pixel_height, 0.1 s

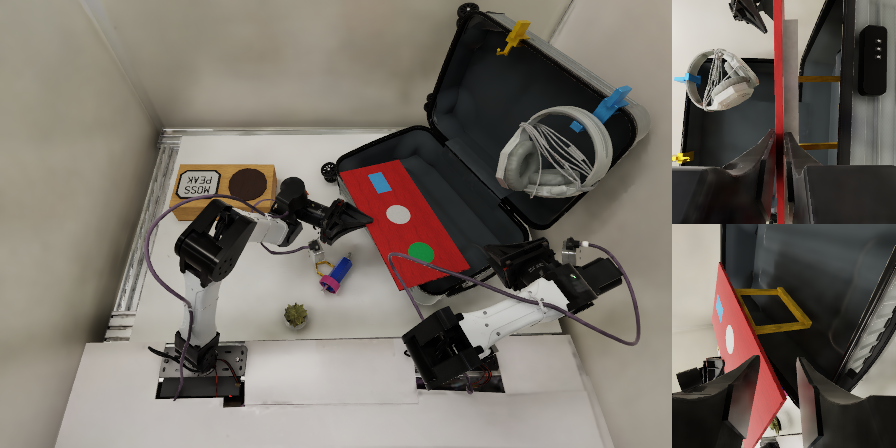R 365 734 369, -14 49 86, 42 81 -40, 33. L 87 762 466, 90 -1 -43, -4 99 -11, 6. Camera 950, 1 86 52, 100 -2 0

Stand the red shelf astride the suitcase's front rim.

R494254216500500500501 L368213194514482490494
